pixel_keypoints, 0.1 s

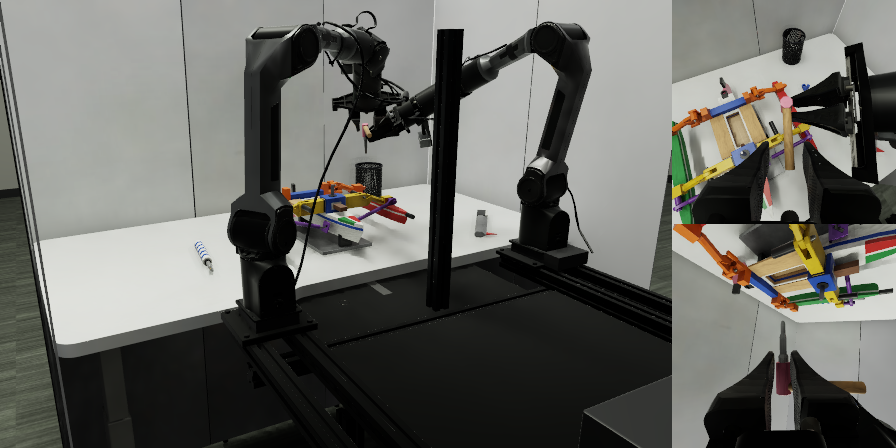R 83 -206 1364, -85 46 26, -6 41 -91, 12. L 67 -221 1294, 4 49 87, 100 -7 0, 28. Camera 453, -1 -96 -29

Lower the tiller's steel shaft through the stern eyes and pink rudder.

R581328500536366496536370504 L533304515543357514518361512
